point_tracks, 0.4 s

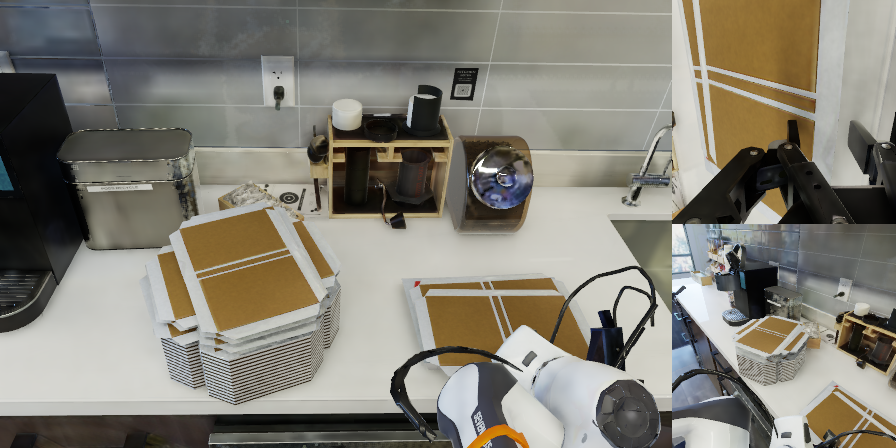R 273 230 898, -3 12 99, 1 99 -12, 41. Camera 777, 2 -79 -62
0: (538.5, 382.0, 0.779)
1: (508.2, 350.2, 0.902)
2: (509.9, 390.0, 0.895)

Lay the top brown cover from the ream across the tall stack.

0: (536.6, 378.9, 0.781)
1: (507.3, 361.1, 0.902)
2: (507.7, 374.5, 0.899)
